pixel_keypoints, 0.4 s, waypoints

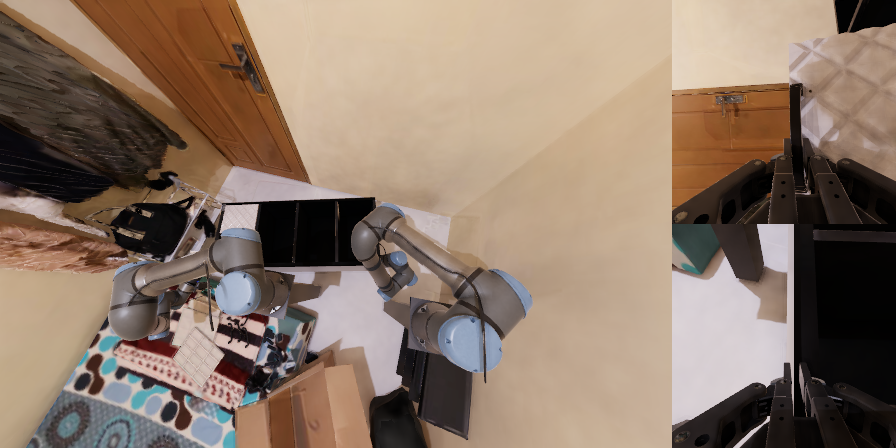R 202 268 1221, -41 31 86, -2 -94 33, 11. L -757 188 1116, 48 -86 20, 7 27 96, 13. Camera 1598, -10 -33 -94

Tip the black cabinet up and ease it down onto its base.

R542557501531562503531559498 L360571490373545483372544498
